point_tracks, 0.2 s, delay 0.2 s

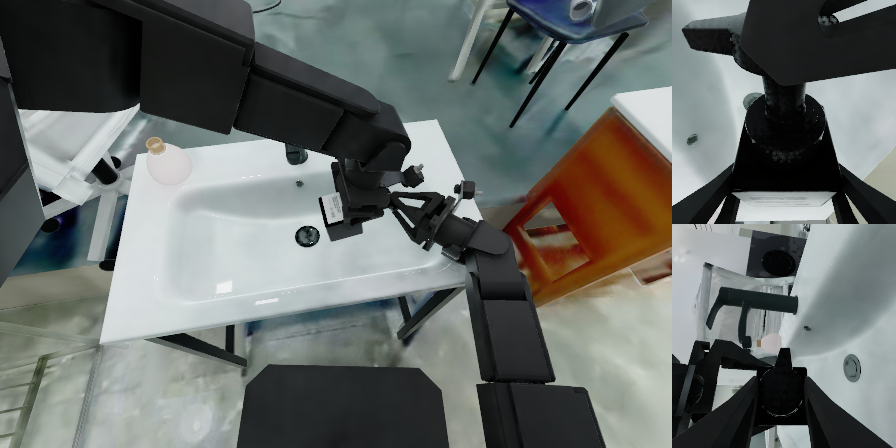R 111 -39 548, -78 -49 39, 14 47 87, 35. L 18 -27 534, -26 53 81, 21 85 -49, 63. Base. Camera 513, 0 -50 -87
0: (458.1, 236.0, 0.501)
1: (397.3, 194.5, 0.523)
2: (396.2, 210.6, 0.572)
10: (370.0, 162.2, 0.437)
11: (351.7, 228.7, 0.514)
12: (341.4, 190.5, 0.554)
base: (0.000, 0.000, 0.000)

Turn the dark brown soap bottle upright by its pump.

0: (456.9, 234.8, 0.493)
1: (394.5, 194.8, 0.522)
2: (395.2, 209.2, 0.566)
10: (364.0, 162.3, 0.436)
11: (349.7, 226.0, 0.517)
12: (340.9, 193.2, 0.552)
